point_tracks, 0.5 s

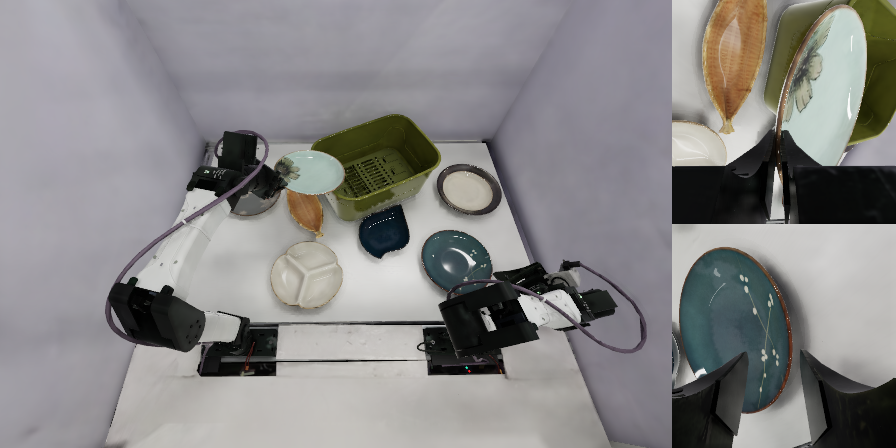R 472 156 797, 7 -37 93, 63 74 24, 43. L -147 -110 758, 15 -23 96, 55 -79 -27, 5. Camera 854, 0 -49 -87
0: (528.0, 306.8, 0.686)
1: (498.7, 271.8, 0.790)
2: (509.5, 287.2, 0.805)
10: (262.9, 187.5, 0.643)
11: (283.2, 179.0, 0.755)
12: (278.5, 186.7, 0.762)

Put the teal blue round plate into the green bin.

0: (528.1, 306.8, 0.686)
1: (498.8, 271.7, 0.790)
2: (509.5, 287.1, 0.805)
10: (288.4, 163.1, 0.641)
11: (306.9, 155.0, 0.749)
12: (303.0, 161.2, 0.756)
